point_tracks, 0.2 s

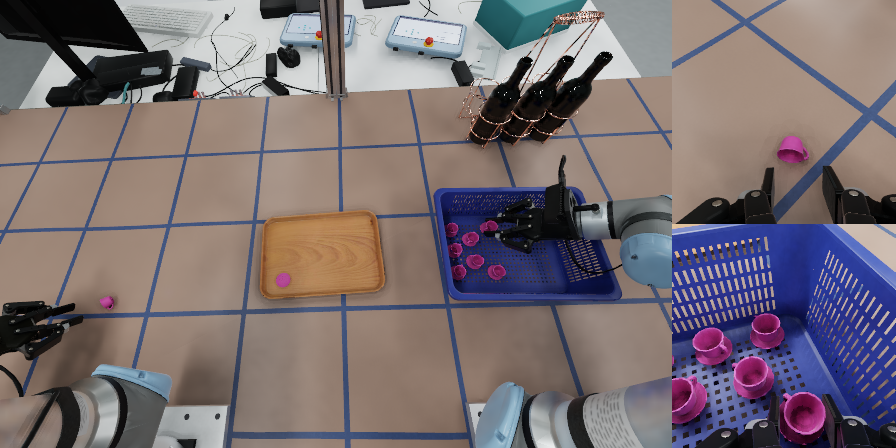R 392 8 710, -67 7 74, 32 -87 37, 34. L -597 205 633, 45 -10 89, 74 60 -30, 39. Camera 697, -5 -41 -91
0: (548.4, 223.7, 0.621)
1: (489.1, 236.8, 0.700)
2: (491.5, 218.0, 0.720)
10: (-9.6, 339.2, 0.527)
11: (78.3, 323.5, 0.624)
12: (66.6, 305.3, 0.642)

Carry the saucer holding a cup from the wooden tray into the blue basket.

0: (548.3, 223.9, 0.621)
1: (489.2, 235.2, 0.702)
2: (491.2, 219.7, 0.718)
10: (-5.6, 336.9, 0.533)
11: (81.5, 323.7, 0.628)
12: (69.2, 303.0, 0.649)
